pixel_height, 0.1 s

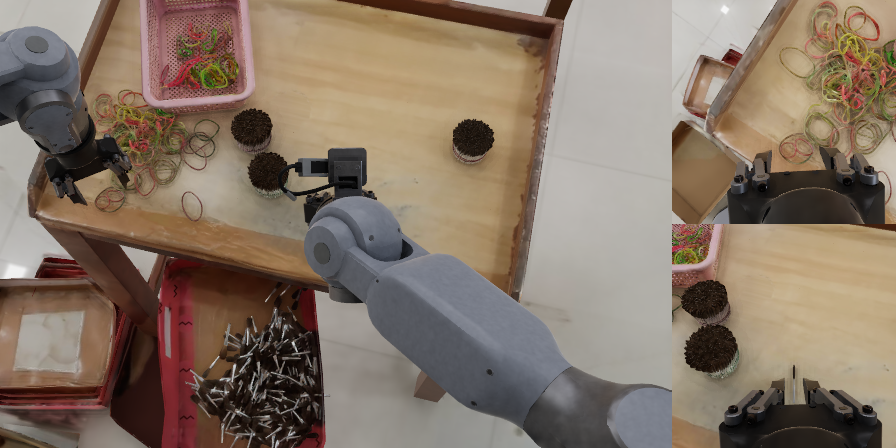R 2 985 462, -4 82 57, 100 0 7, 21. L -321 981 464, -1 100 2, 90 0 44, 56. Camera 1193, 0 92 39, 100 0 0

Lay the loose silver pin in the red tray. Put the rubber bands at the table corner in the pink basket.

R338197204500500500499 L104193212500500500501
